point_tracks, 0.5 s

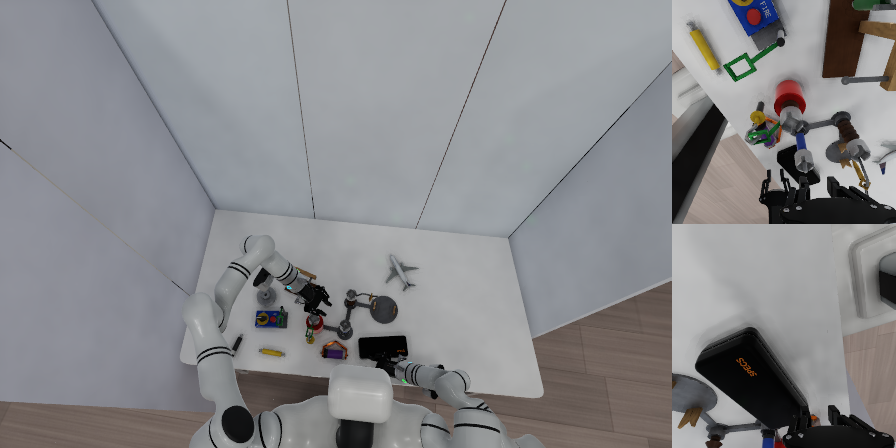R 113 453 1230, -58 14 80, -39 82 -42, 29. L -35 258 1166, 53 61 59, 46 -79 40, 28. Camera 1349, -1 -46 -89
0: (397.1, 370.4, 1.133)
1: (373.4, 356.8, 1.240)
2: (368.2, 371.5, 1.220)
10: (302.1, 288.2, 1.095)
11: (328.4, 301.2, 1.176)
12: (321.0, 315.1, 1.157)

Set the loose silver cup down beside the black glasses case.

0: (393.7, 352.7, 1.110)
1: (371.6, 338.9, 1.222)
2: (364.9, 360.6, 1.192)
10: (302.0, 288.2, 1.095)
11: (329.0, 300.1, 1.178)
12: (320.4, 316.2, 1.155)
